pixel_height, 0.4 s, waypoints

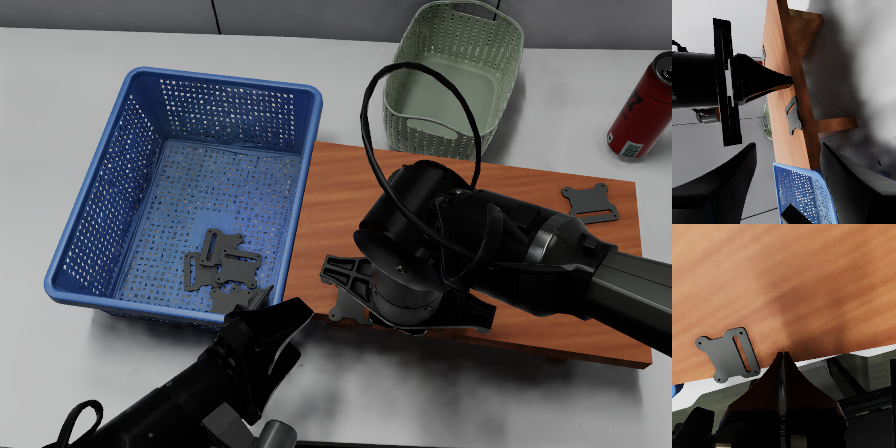R 62 559 210, 5 99 9, 94 -2 -33, 0. L -39 539 183, 67 32 67, -20 95 -25, 58. Camera 691, 0 88 48, 100 0 0

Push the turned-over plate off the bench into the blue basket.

R399315129500500501500 L288340151499502501499
